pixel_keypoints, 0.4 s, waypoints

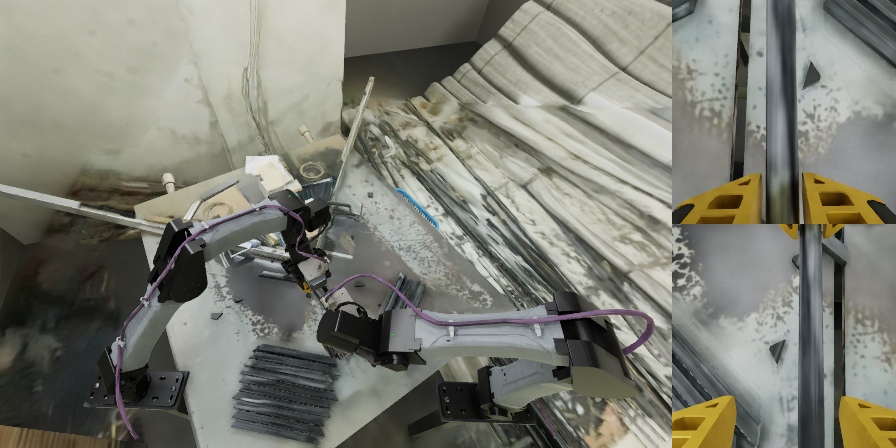R 3 235 691, -37 12 92, 83 -41 39, 49. L -57 161 784, 29 89 36, -84 42 -36, 16. Camera 804, 1 -62 -78

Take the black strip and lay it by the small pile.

R525673530492670530519644528 L463532491475596493482590486
